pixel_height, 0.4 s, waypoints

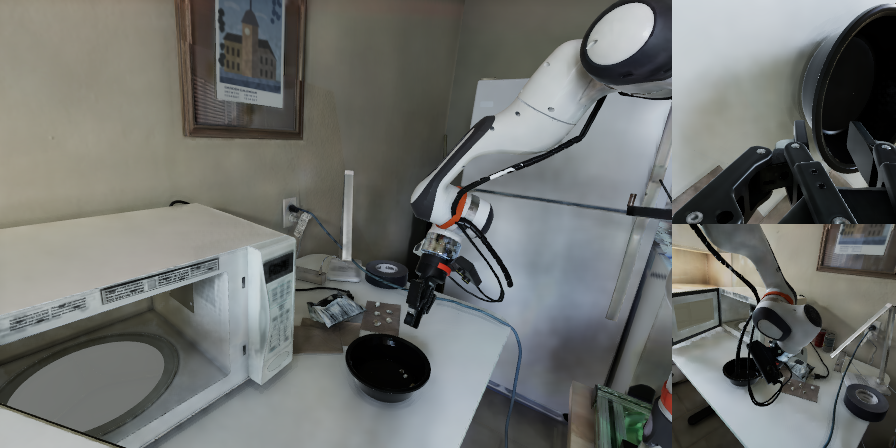R 208 429 685, -37 82 -43, -53 -57 -63, 36. Camera 522, 2 27 96, 100 -6 0

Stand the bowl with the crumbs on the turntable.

R412329081500501499499
